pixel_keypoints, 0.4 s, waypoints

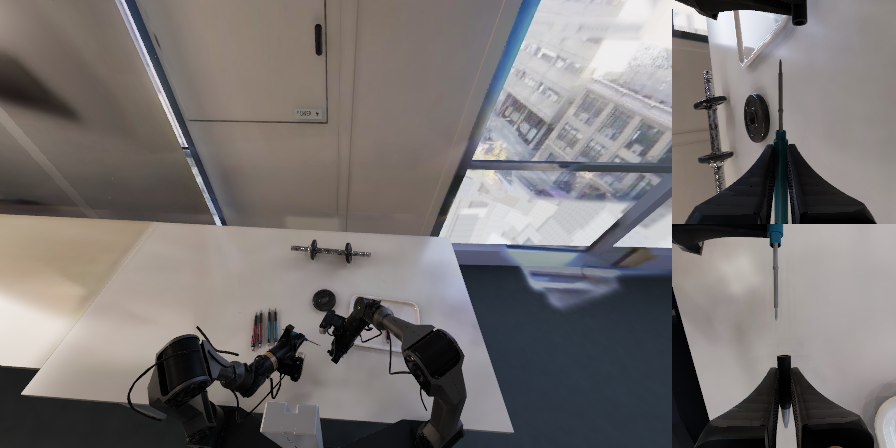R -6 415 844, -42 79 46, 33 -34 88, 9. L -119 381 861, 50 -10 86, -21 95 24, 9. Camera 952, 1 -71 -71

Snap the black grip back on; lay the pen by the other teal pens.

R514655495497691500499685490 L443702499467676498468669501
